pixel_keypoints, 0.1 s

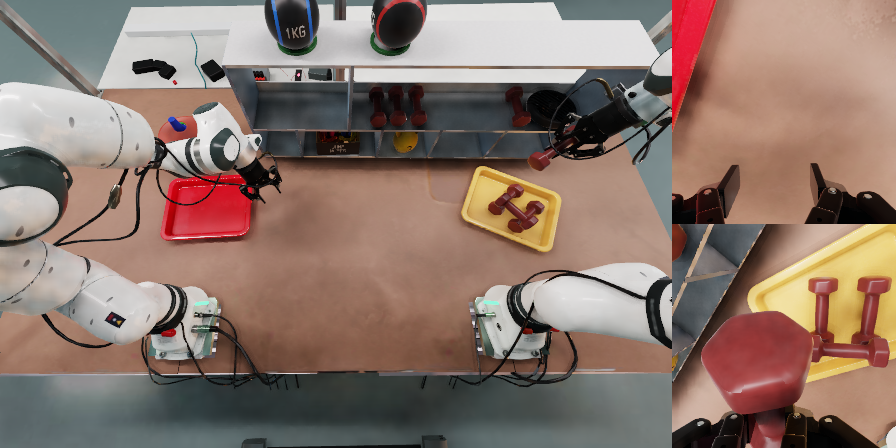R 631 -212 752, -34 34 88, 60 79 -7, 27. L -233 -101 931, 28 53 80, 83 -56 7, 63. Camera 935, -1 -35 -94

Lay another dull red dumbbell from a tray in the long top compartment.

R779337447718366455720377457 L418424500446449500426468500
